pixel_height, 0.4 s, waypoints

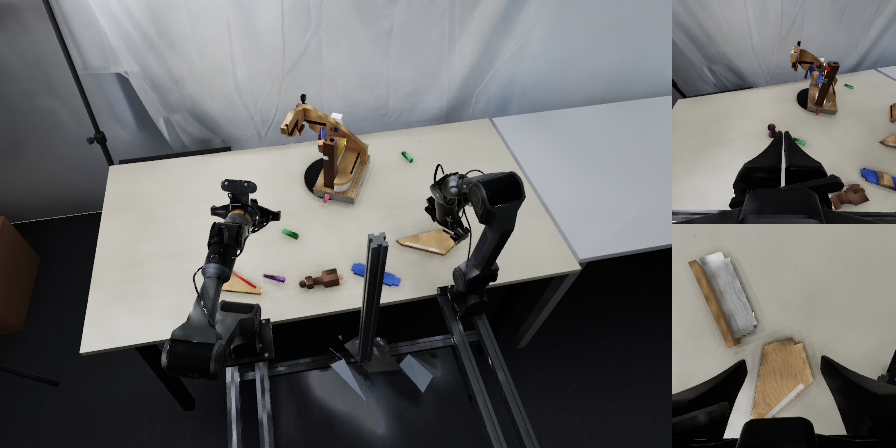R 332 1093 862, 22 97 14, 51 1 -86, 94. L -208 880 776, 6 51 86, 100 2 -9, 0. Camera 1146, 0 78 63, 100 0 0

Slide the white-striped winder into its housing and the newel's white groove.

R448236014499500500501 L253203266
